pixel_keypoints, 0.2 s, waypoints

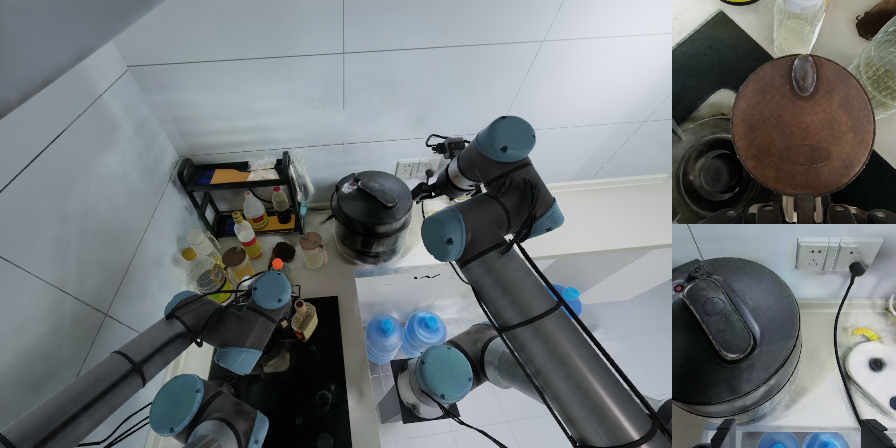R 264 -67 716, -2 22 97, 99 -9 4, 87. L -170 282 804, -12 49 86, 66 -61 44, 25. Camera 911, -3 -64 -77

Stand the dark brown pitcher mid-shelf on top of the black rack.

L443628505446633500441640513
